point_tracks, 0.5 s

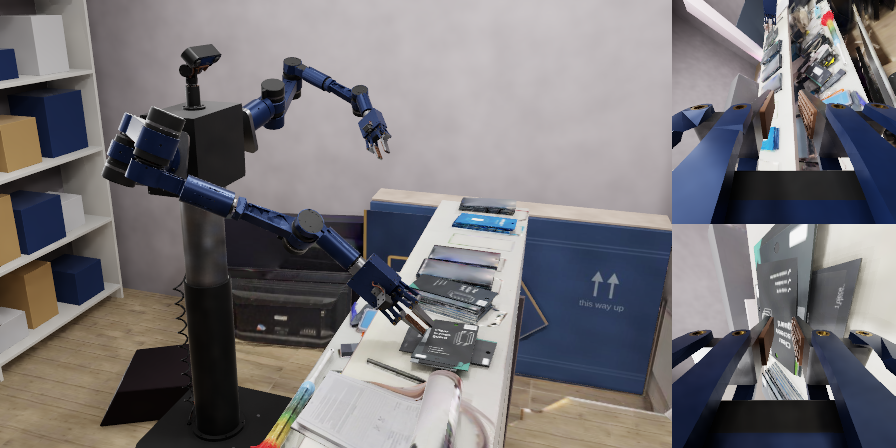R 187 215 1353, 75 66 -4, -57 67 47, 19. L 155 -238 2100, 21 74 -64, -67 58 47, 26. Camera 1022, 0 -94 -34
0: (381.2, 287.0, 1.358)
1: (429.1, 318.9, 1.344)
2: (417.5, 329.8, 1.363)
10: (373.8, 128.9, 2.176)
11: (377.9, 156.7, 2.110)
12: (387.5, 148.0, 2.089)

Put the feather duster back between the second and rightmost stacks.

0: (334.3, 260.4, 1.368)
1: (381.7, 294.5, 1.356)
2: (358.0, 310.8, 1.390)
10: (373.8, 128.9, 2.176)
11: (377.8, 156.7, 2.111)
12: (387.6, 147.9, 2.089)
